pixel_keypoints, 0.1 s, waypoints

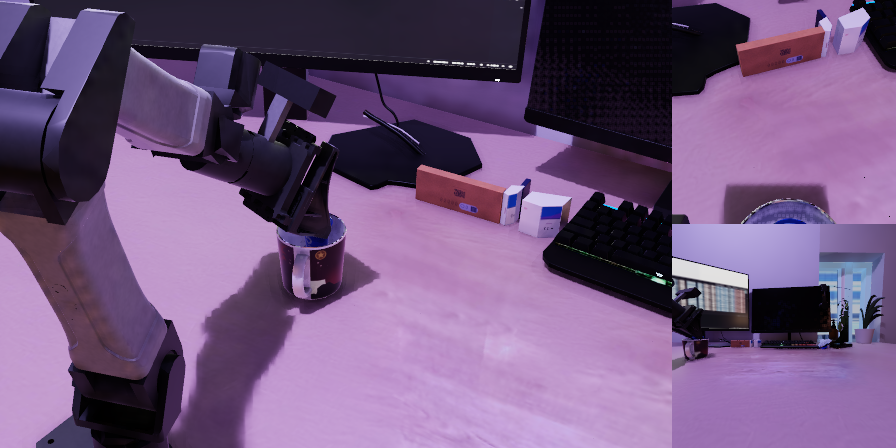R -29 0 972, 64 20 74, 63 41 -65, 35. Camera 611, 0 -84 -54

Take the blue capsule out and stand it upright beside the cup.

R390434474456460474483486478
